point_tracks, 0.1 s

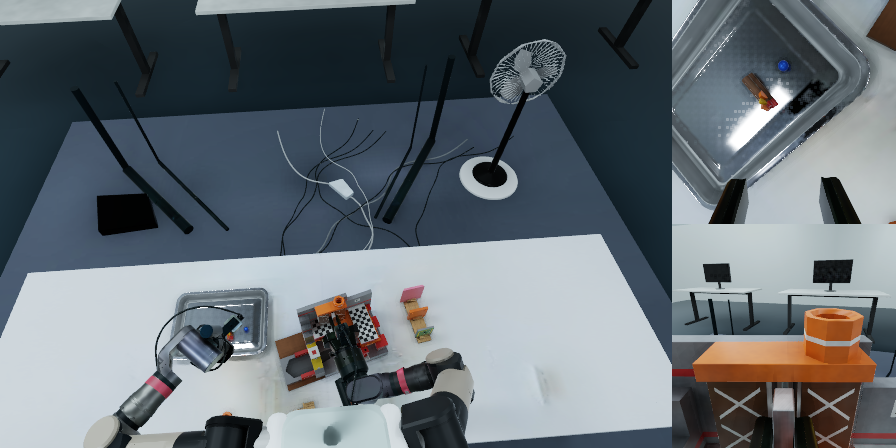R -6 318 1306, -34 -75 56, 94 -29 18, 11. L -371 385 1272, -1 25 97, 76 63 -15, 46. Camera 1426, -2 -57 -82
0: (347.3, 354.4, 1.238)
1: (329.9, 321.9, 1.303)
2: (338.7, 318.8, 1.309)
10: (209.8, 345.4, 1.156)
11: (228.1, 350.8, 1.267)
12: (213.5, 336.9, 1.277)

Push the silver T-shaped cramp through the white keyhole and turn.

0: (347.1, 353.7, 1.240)
1: (331.1, 320.7, 1.305)
2: (336.8, 318.7, 1.309)
10: (209.8, 345.5, 1.156)
11: (228.1, 350.8, 1.267)
12: (213.4, 336.9, 1.277)
